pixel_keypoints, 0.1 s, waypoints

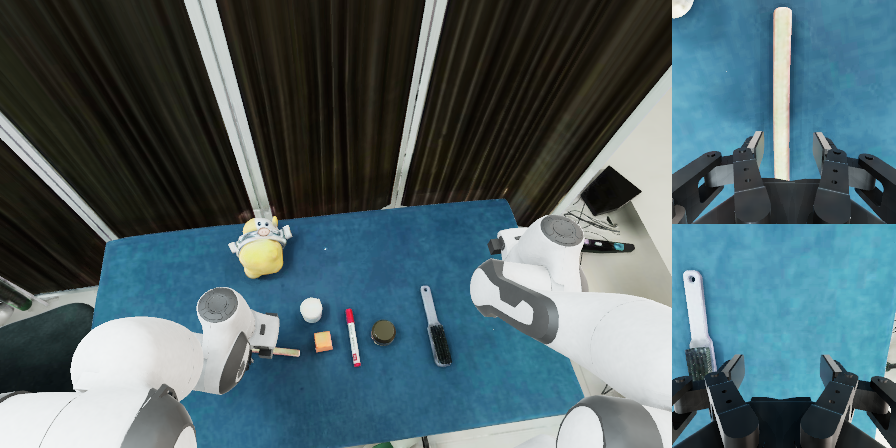R 378 169 1021, 1 49 87, 99 -12 6, 68. L -206 298 1057, 0 48 88, -9 87 -48, 44. Camera 1110, -1 -49 -87

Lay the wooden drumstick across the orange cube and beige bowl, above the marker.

R680579500644612500680605500 L406664517413707513418662517
